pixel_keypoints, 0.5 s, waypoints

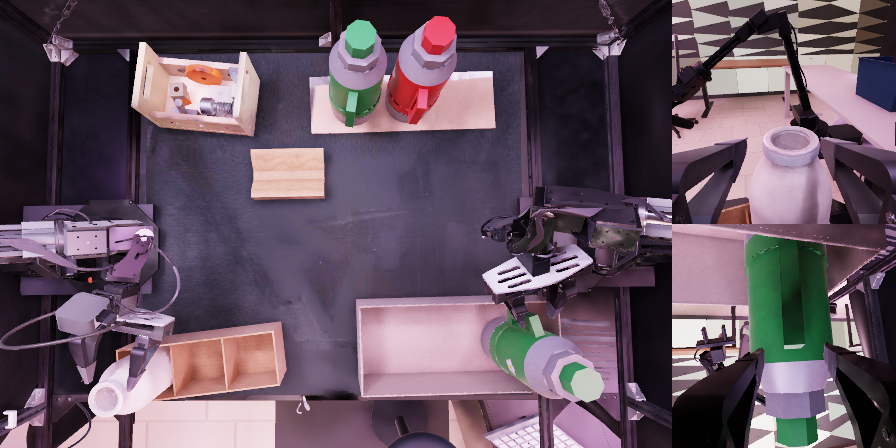R 321 147 649, 24 77 59, 95 -30 2, 43. L -339 234 604, -19 98 -5, -98 -19 2, 57. Camera 857, 0 -7 -100

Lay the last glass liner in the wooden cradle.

R692546541672631537705615537 L293614500250723500302739500
